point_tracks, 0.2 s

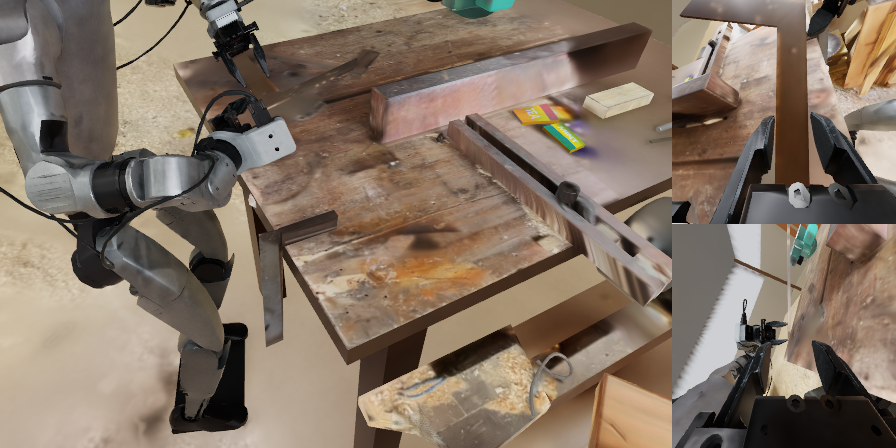R -120 -158 703, 24 -66 71, 34 75 57, 44. L -138 -250 819, 48 87 -9, -88 48 -7, 35. Camera 497, 1 -72 -70
0: (220.0, 162.0, 0.617)
1: (243.9, 95.6, 0.685)
2: (263.1, 134.0, 0.722)
10: (222.1, 17.9, 0.830)
11: (240.1, 84.3, 0.817)
12: (269.0, 69.5, 0.821)

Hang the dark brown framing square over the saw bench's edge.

0: (228.2, 146.3, 0.635)
1: (251.3, 83.2, 0.702)
2: (270.2, 122.1, 0.739)
10: (222.1, 17.9, 0.830)
11: (249.4, 79.5, 0.819)
12: (259.8, 74.2, 0.820)
